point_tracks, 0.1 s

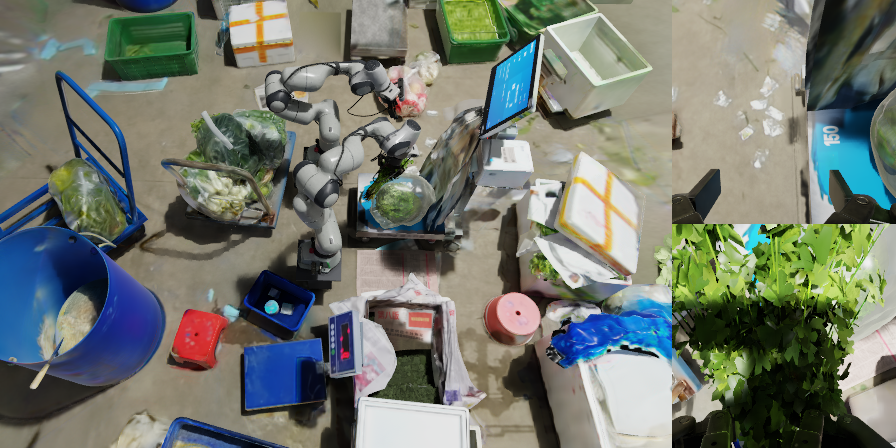R 240 -239 2123, -23 50 84, 79 60 -14, 44. L 311 -579 2270, 43 40 81, -4 90 -43, 88. Camera 2413, 1 -45 -89
0: (394.1, 159.0, 2.023)
1: (380.3, 170.6, 2.128)
2: (391.0, 178.3, 2.118)
10: (388.6, 97.1, 2.173)
11: (396.5, 120.3, 2.247)
12: (396.1, 103.7, 2.294)

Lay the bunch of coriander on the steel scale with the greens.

0: (388.8, 144.6, 2.068)
1: (377.6, 158.3, 2.169)
2: (381.8, 161.2, 2.168)
